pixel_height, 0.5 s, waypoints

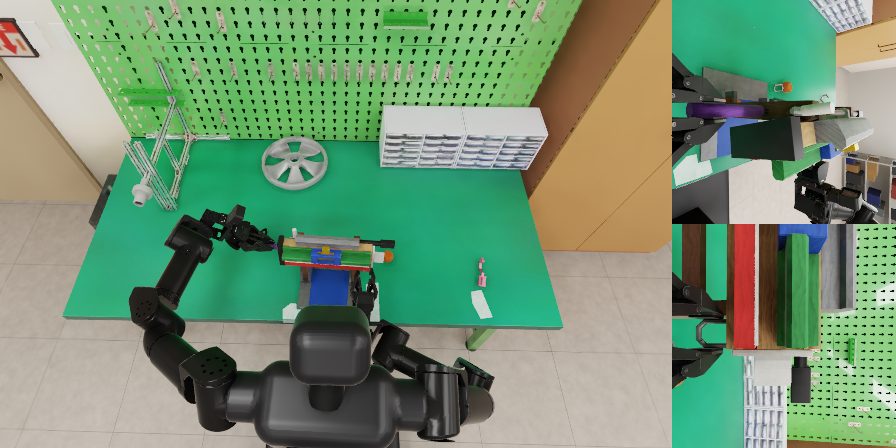R 92 1241 608, 7 -1 100, 100 0 -7, 31. L -226 1197 682, 85 52 -6, -6 -1 -100, 16. Camera 1428, 0 84 54, 100 0 0

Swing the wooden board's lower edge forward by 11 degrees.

R364271189500498501493 L270245232501501498514
